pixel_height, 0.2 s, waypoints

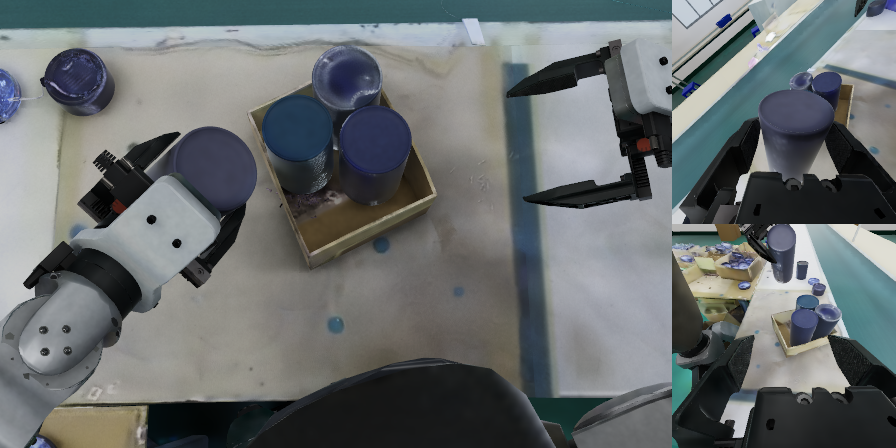R 149 523 183, -91 40 -9, -9 3 100, 81. L -95 505 153, 43 48 76, 68 38 -63, 63. Camera 717, 0 97 23, 100 0 0

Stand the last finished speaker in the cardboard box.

R530144194500501500501 L253145228513488478484
